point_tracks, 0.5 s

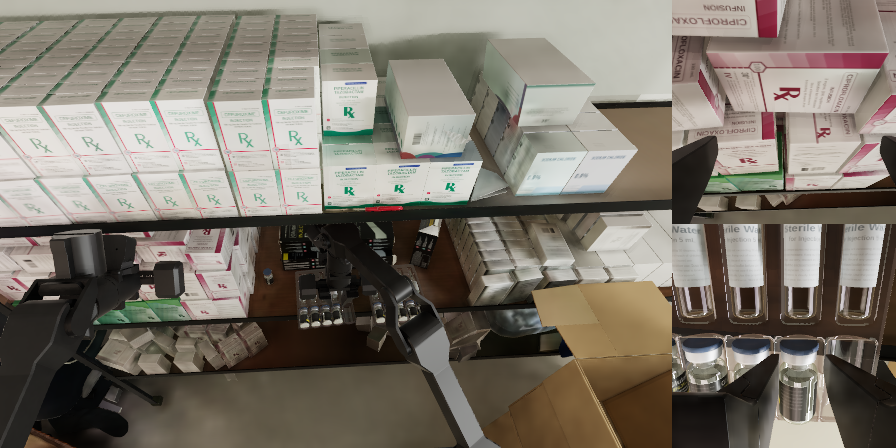R 2 201 886, -4 76 65, 99 -4 11, 23. L -362 87 672, -2 -15 99, 100 -1 2, 86. Camera 853, 0 -66 -75
0: (339.0, 271.5, 0.808)
1: (328.4, 303.7, 0.884)
2: (345.3, 302.5, 0.889)
10: (110.0, 290.3, 0.553)
11: (176.2, 268.8, 0.673)
12: (120.6, 269.6, 0.671)

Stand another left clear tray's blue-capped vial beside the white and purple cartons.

0: (339.2, 272.6, 0.814)
1: (328.4, 305.2, 0.888)
2: (345.2, 304.0, 0.893)
